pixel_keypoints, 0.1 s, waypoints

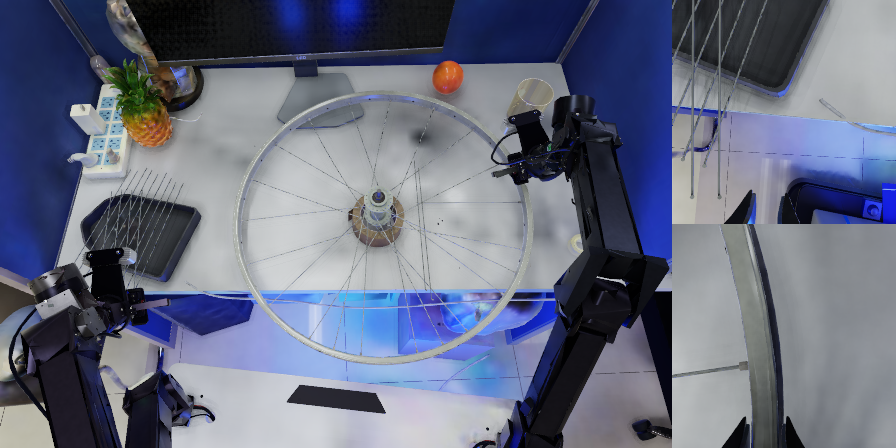R 370 -110 912, -9 5 99, 96 -27 10, 13. L -356 135 792, 0 -6 100, 99 -11 0, 11. Camera 886, -2 -41 -91

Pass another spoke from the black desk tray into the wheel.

R711404500673423501682418499 L250643507296612505282614506
